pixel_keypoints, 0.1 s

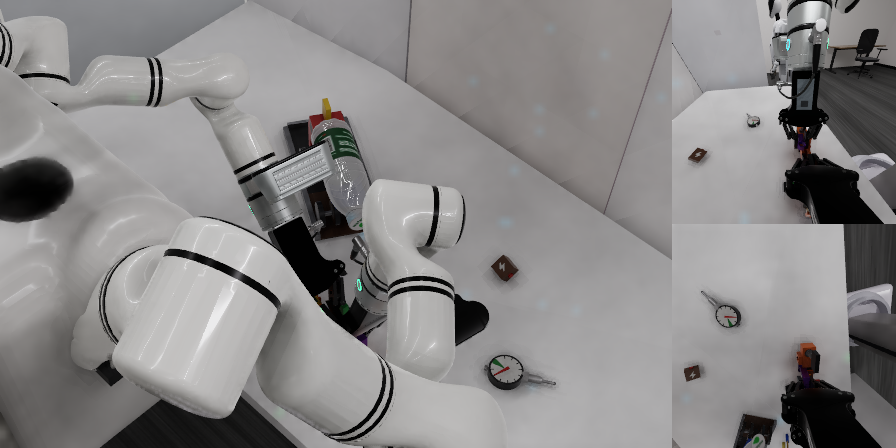R 24 135 1141, -17 43 89, -83 42 -36, 17. L -5 122 1161, 44 90 7, -83 43 -36, 8. Camera 1012, 0 -66 -75

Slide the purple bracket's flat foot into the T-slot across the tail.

R546608501534654499520665505 L454518500489651501502640499
